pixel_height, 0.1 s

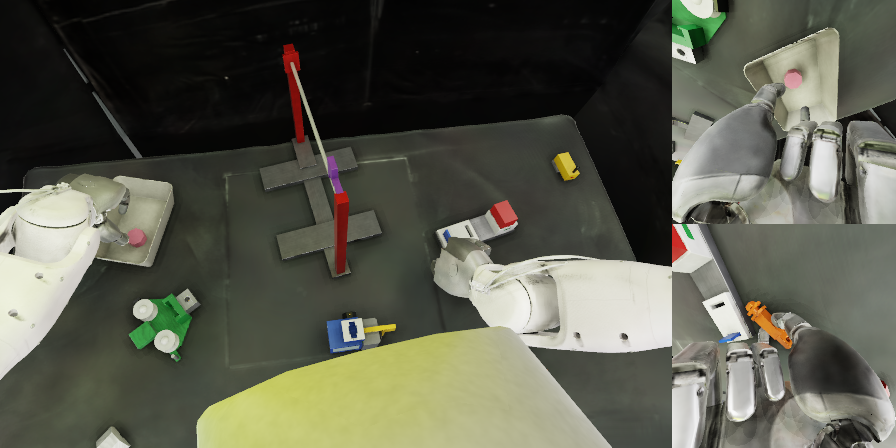R 235 788 267, 37 84 39, 71 1 -70, 12, tips -45 -86 194, -43 -105 195, -27 -77 97, -7 -79 92, 11 -86 82. L -389 721 332, -20 98 -1, -25 -4 97, 41, tips -51 68 197, -51 119 197, -27 78 98, -5 80 94, 13 86 84. Camera 800, 0 91 42, 100 0 0

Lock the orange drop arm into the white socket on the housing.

R461269017500500500488r500500500 L120224079500500500502t500500500i500499500r500500500
